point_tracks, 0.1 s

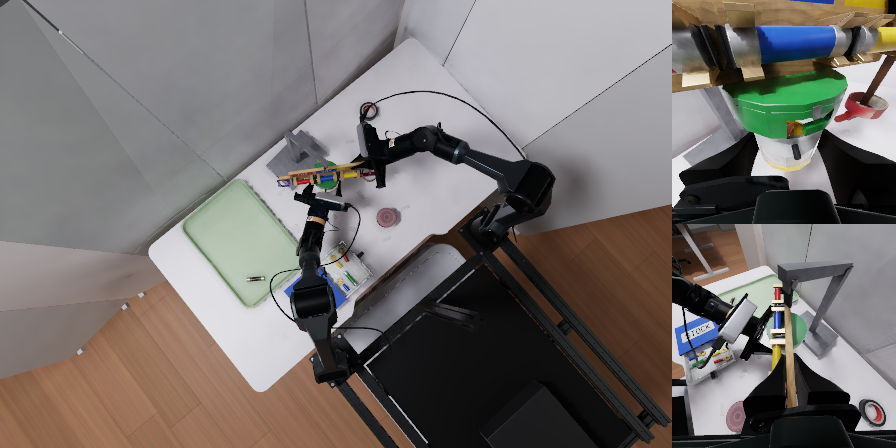R 52 -161 1079, -74 20 64, -15 -98 14, 8. L -28 -129 1193, 21 -89 39, 97 22 -2, 71. Camera 1284, 0 -14 -99
0: (391.2, 151.4, 1.002)
1: (355.8, 170.3, 1.077)
2: (354.2, 160.6, 1.081)
10: (317.7, 216.6, 1.146)
11: (341.4, 185.0, 1.192)
12: (312.3, 178.3, 1.194)

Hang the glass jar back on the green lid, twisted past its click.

0: (391.2, 151.4, 1.002)
1: (355.6, 168.9, 1.078)
2: (354.5, 162.0, 1.080)
10: (318.4, 215.6, 1.140)
11: (335.6, 181.8, 1.184)
12: (319.6, 178.1, 1.184)
